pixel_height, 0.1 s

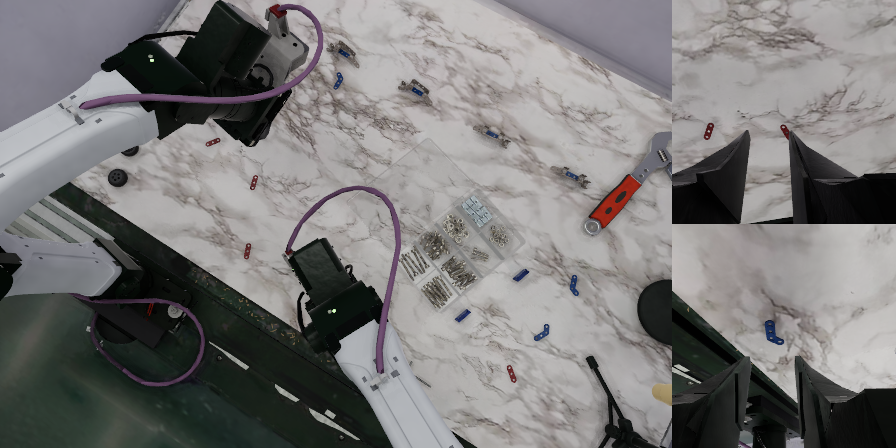R 32 725 -42, 1 100 0, 82 0 58, 33. L -126 647 281, 31 89 34, 74 0 -68, 29. Camera 770, -1 98 19, 100 1 0

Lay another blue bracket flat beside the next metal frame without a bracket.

R359335038500500500499 L258124122500500500501
